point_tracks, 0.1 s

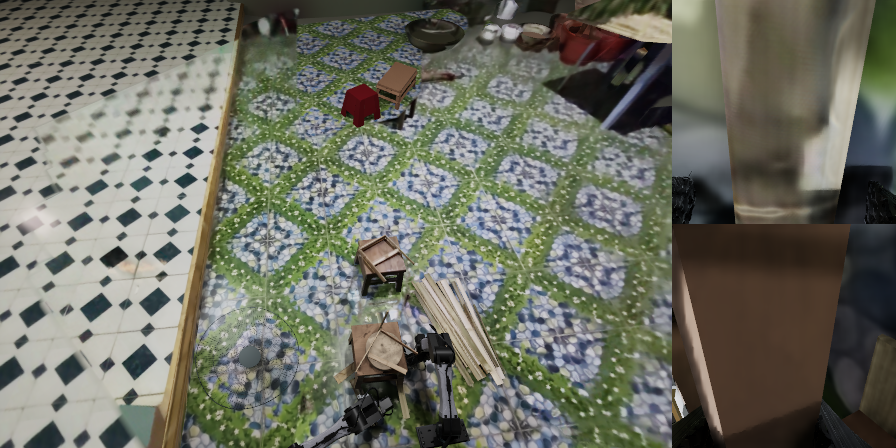R 322 762 1686, -76 53 38, 63 44 65, 35. L 172 986 1613, -1 60 80, 91 -34 26, 80. Camera 1897, 0 -59 -81
0: (415.3, 358.2, 1.640)
1: (393.6, 365.7, 1.668)
2: (398.7, 367.2, 1.703)
10: (371.9, 414.0, 1.516)
11: (378.1, 411.8, 1.625)
12: (360.9, 421.4, 1.600)

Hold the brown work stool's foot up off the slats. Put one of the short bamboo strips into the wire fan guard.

0: (415.8, 355.9, 1.624)
1: (394.3, 363.0, 1.656)
2: (396.0, 364.1, 1.668)
10: (371.7, 414.1, 1.519)
11: (378.3, 411.8, 1.627)
12: (361.0, 421.4, 1.603)
